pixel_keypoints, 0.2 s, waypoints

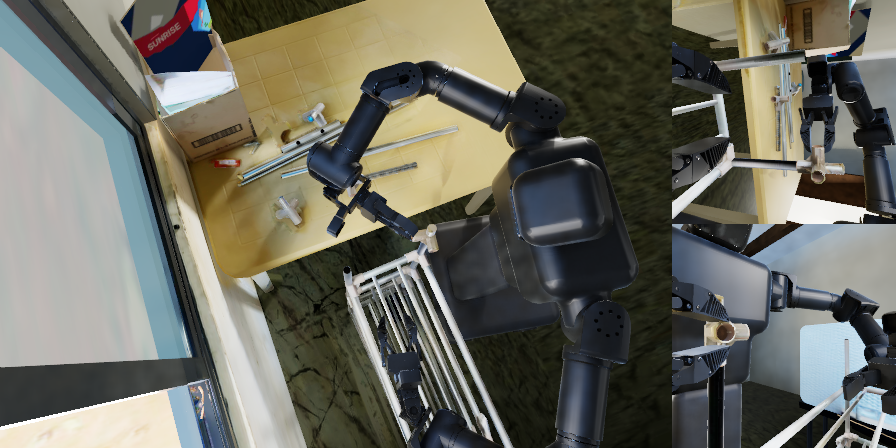R 194 22 1225, 81 55 -21, 5 28 96, 27. L 153 248 1263, -13 -90 43, 99 -13 3, 50. Camera 1382, 0 -25 -97

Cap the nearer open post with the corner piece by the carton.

R537477510575513521574516500 L566709500569637500546642500
